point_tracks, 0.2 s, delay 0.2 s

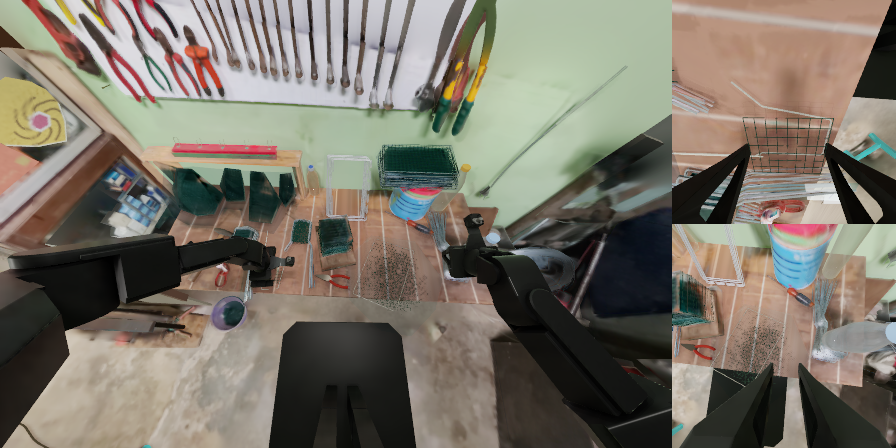R 303 81 527, -3 -3 100, 100 -6 2, 29. L -235 168 711, 1 48 87, 7 87 -48, 85. Base. Camera 733, -1 -50 -86
0: (486.4, 265.5, 0.407)
1: (441.9, 255.5, 0.526)
2: (460.1, 254.2, 0.528)
10: (257.8, 260.4, 0.606)
11: (268.4, 286.5, 0.685)
12: (271.2, 257.3, 0.736)
base: (0.000, 0.000, 0.000)

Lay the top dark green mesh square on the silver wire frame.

0: (486.4, 265.5, 0.407)
1: (441.6, 255.5, 0.527)
2: (460.4, 254.2, 0.528)
10: (259.2, 261.9, 0.609)
11: (269.3, 287.4, 0.688)
12: (272.2, 259.3, 0.738)
